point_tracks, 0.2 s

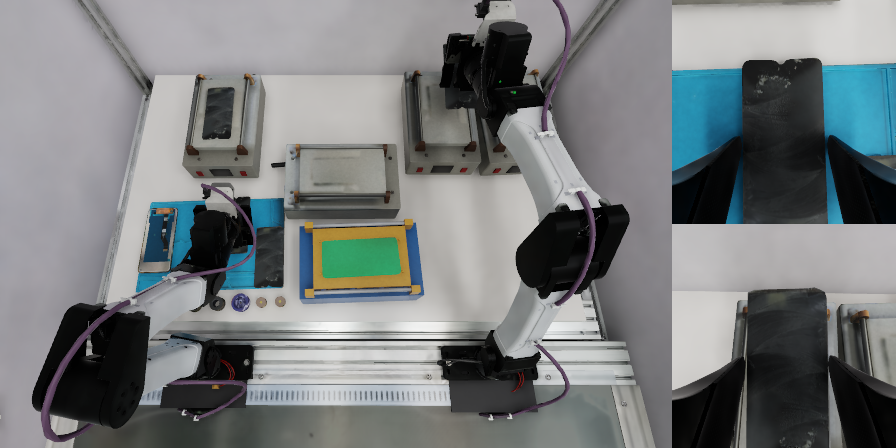R 271 -337 768, -1 -71 70, 100 -3 -1, 68. L -250 -5 875, -4 -58 81, 100 -1 4, 68. Camera 844, 0 -34 -94
0: (479.0, 92.2, 0.684)
1: (442.0, 67.7, 0.769)
2: (483.0, 66.4, 0.768)
10: (222.8, 253.8, 0.777)
11: (251.8, 221.8, 0.877)
12: (215.4, 222.1, 0.873)

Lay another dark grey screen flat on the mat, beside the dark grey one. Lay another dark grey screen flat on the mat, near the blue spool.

0: (478.0, 92.7, 0.682)
1: (442.1, 68.0, 0.767)
2: (480.5, 66.7, 0.767)
10: (222.7, 253.8, 0.777)
11: (254.3, 221.7, 0.877)
12: (212.5, 222.1, 0.873)
